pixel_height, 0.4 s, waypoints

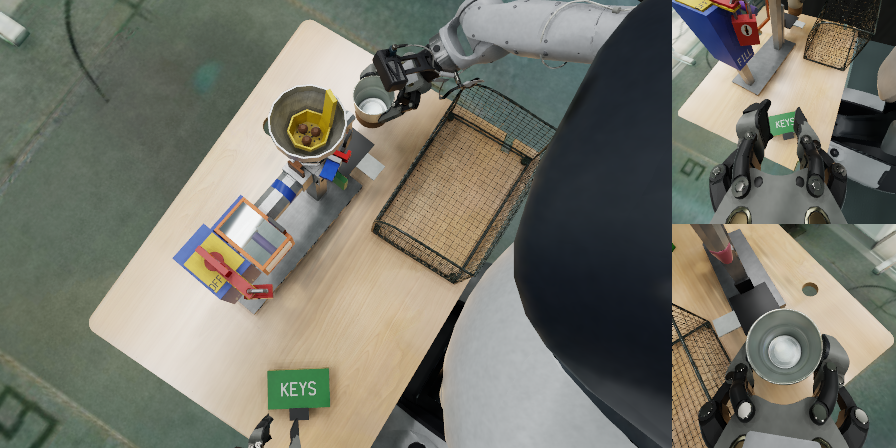R 70 982 441, -77 57 -30, -36 1 93, 83. L -81 867 -130, 14 47 87, 99 0 -16, 29. Camera 1107, 0 98 20, 100 0 0

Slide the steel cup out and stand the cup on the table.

R365100090501504497459 L282425241500500500501
